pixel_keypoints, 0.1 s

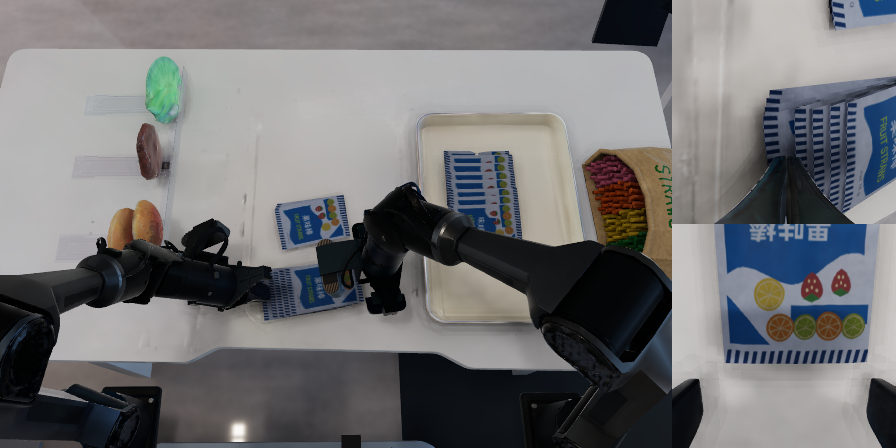R 55 80 857, -7 40 91, -16 -91 39, 86. L -114 104 861, 58 22 78, 80 -31 -51, 0. Camera 857, -1 -36 -93

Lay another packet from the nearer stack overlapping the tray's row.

R541539503535631504522529503 L365587502430603503420607503
